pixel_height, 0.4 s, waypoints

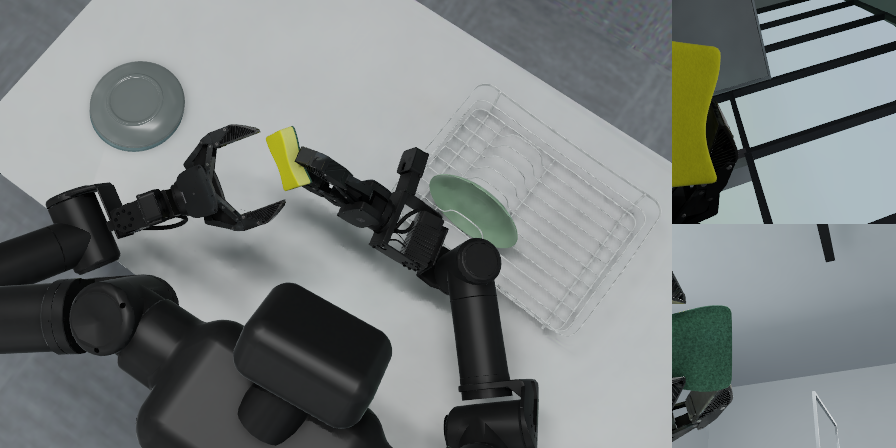R -63 1103 399, -79 -49 37, -48 87 12, 46. L -80 1101 395, 93 -23 28, 34 30 -89, 108. Camera 1433, 0 96 26, 100 0 0

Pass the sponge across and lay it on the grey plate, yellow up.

R294160330500500500489 L290160336500500500496
